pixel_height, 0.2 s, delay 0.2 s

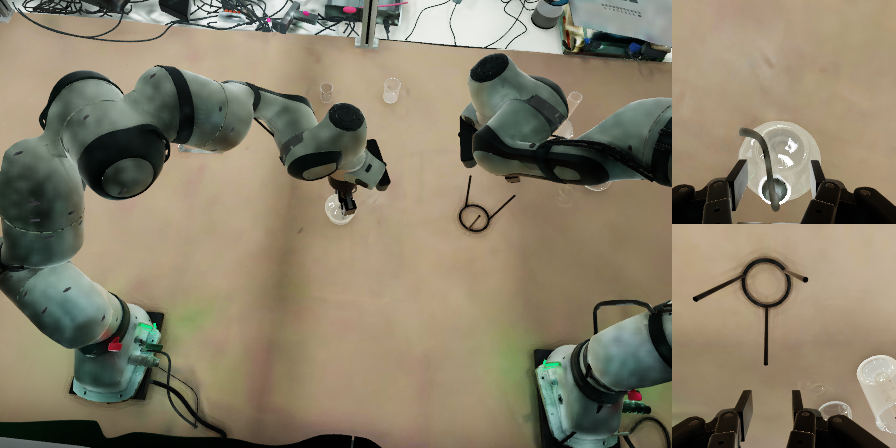R 431 999 608, 41 91 -5, 9 2 100, 36. L 37 1134 598, 0 100 0, 27 0 -96, 56. Camera 1211, 2 90 43, 100 -2 0

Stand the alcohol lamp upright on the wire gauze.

R515170232496498503499 L342200081500500500496
